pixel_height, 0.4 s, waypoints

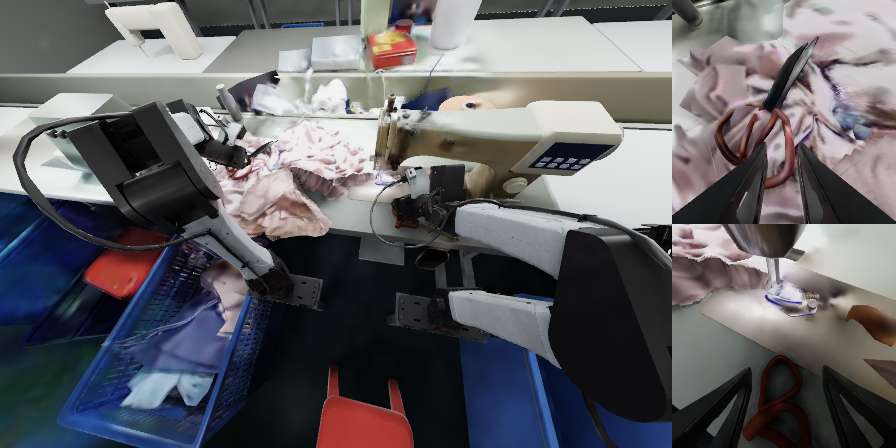R 177 506 342, -22 72 65, 95 0 32, 74. L -356 440 497, 5 82 57, 96 12 -25, 34. Camera 558, -7 88 47, 100 8 0

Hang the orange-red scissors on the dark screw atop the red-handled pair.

R402206032500504500505 L248163098499485498499
